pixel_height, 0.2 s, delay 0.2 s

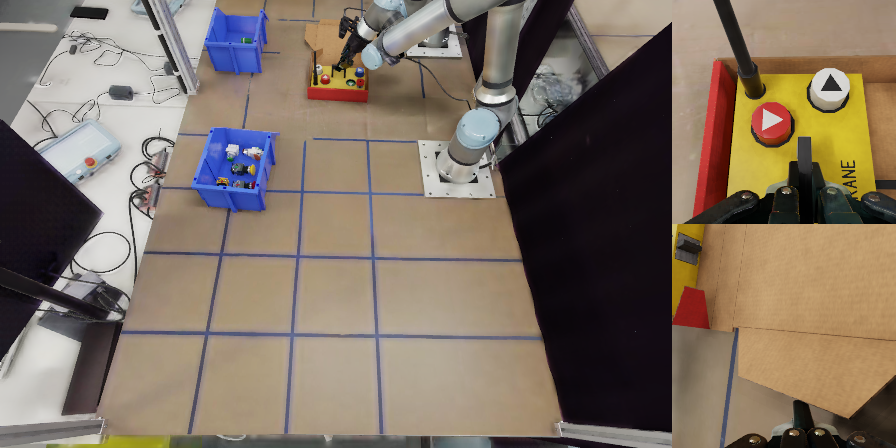R 232 989 1518, -19 67 -71, -12 71 70, 0. L 42 927 1183, -50 87 2, 5 1 100, 10. Camera 1020, 3 89 46, 100 -3 0

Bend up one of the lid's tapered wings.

R373026051500500500500 L339067093500500500490
